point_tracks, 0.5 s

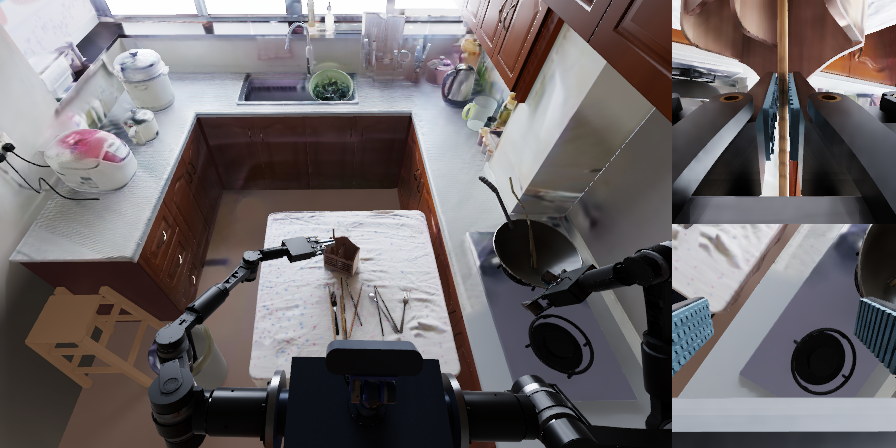R 558 201 942, 0 34 94, 78 -59 21, 84. L -22 79 1404, 82 -12 56, -49 -63 59, 6. Camera 1338, 0 -62 -79
0: (562.8, 289.1, 0.829)
1: (523.2, 307.8, 0.931)
2: (547.6, 284.2, 0.953)
10: (305.7, 247.6, 1.337)
11: (329.2, 240.9, 1.412)
12: (332.3, 245.1, 1.396)

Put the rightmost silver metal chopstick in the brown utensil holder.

0: (521.8, 283.3, 0.901)
1: (489.9, 301.6, 1.002)
2: (513.0, 282.0, 1.023)
10: (295.2, 249.8, 1.313)
11: (318.6, 241.3, 1.394)
12: (323.9, 248.9, 1.366)
